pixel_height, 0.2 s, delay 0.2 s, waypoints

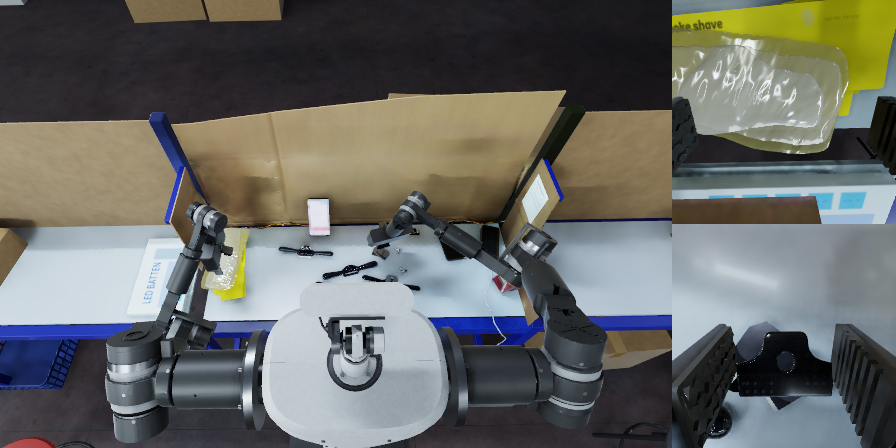R 153 1222 749, -12 94 31, 95 2 31, 44. L -412 1166 641, -1 100 -2, 0 -2 -100, 80. Camera 1281, -1 83 56, 100 2 0

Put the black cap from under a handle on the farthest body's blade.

R385268071510539507495 L221261114
